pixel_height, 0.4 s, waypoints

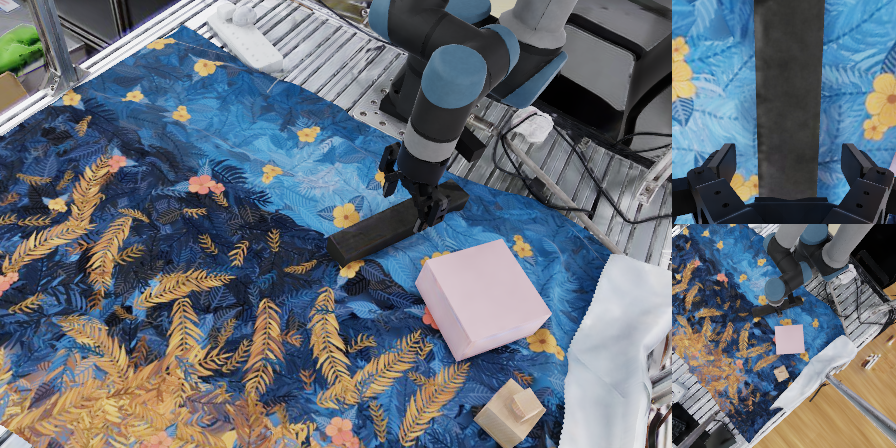R 211 715 585, 0 100 0, 56 0 -83, 76. Camera 776, 11 79 60, 99 -13 0

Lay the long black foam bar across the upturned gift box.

R400219031500501499501
